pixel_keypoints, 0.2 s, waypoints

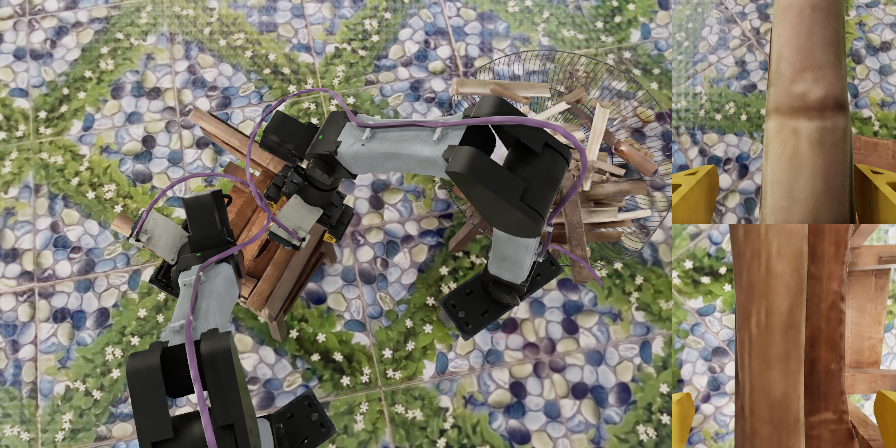R -57 -6 905, -29 50 82, -87 -50 0, 89. L -273 53 885, -65 1 76, 40 -85 35, 65. Camera 1348, 0 -28 -96

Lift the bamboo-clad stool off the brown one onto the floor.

R484433505489513506438467503 L367545498348509499323571502
